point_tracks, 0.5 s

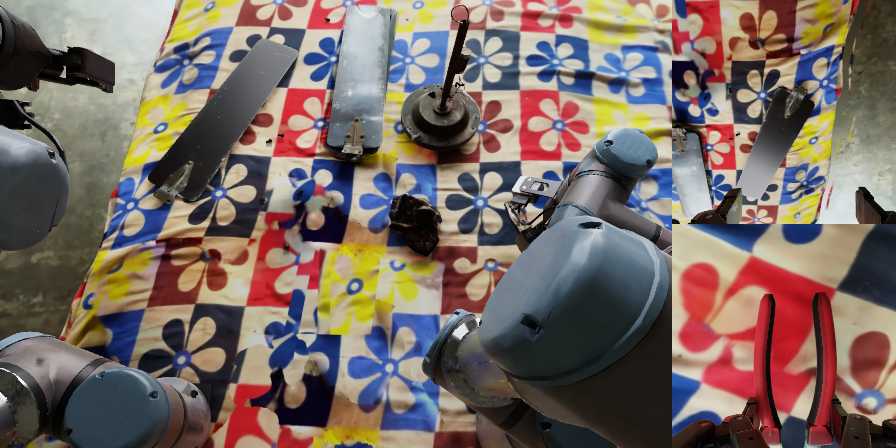R 397 40 913, -3 45 89, -91 35 -20, 57. L -332 -179 584, 1 -5 100, -100 -4 1, 88. Camera 873, 2 -45 -89
0: (564.8, 215.7, 0.806)
1: (552.4, 237.1, 0.921)
2: (520.2, 251.1, 0.905)
10: (5.1, 51.9, 0.464)
11: (31.4, 80.9, 0.584)
12: (116.0, 84.4, 0.584)

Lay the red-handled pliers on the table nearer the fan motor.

0: (568.0, 210.5, 0.796)
1: (546.8, 236.2, 0.907)
2: (531.1, 243.0, 0.899)
